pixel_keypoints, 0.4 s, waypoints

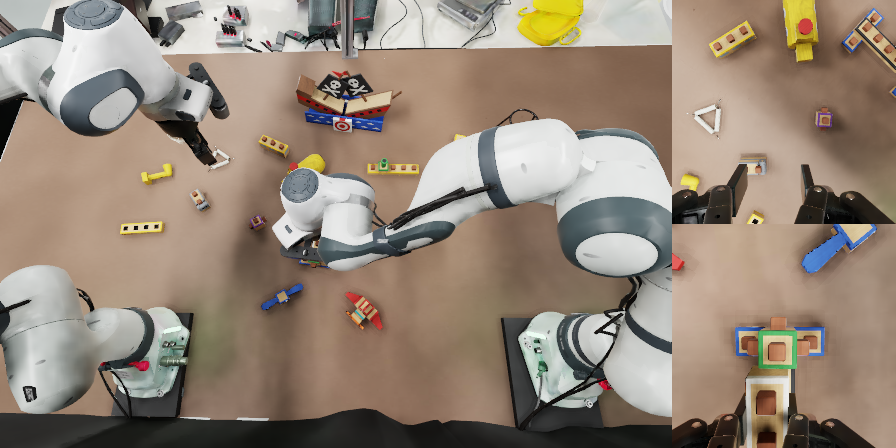R -45 44 912, 5 33 94, -98 -14 10, 32. L -300 -166 756, 4 31 95, 54 79 -28, 49. Camera 946, -4 -32 -95

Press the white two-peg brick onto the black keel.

R477505510485525511479523508 L346346500
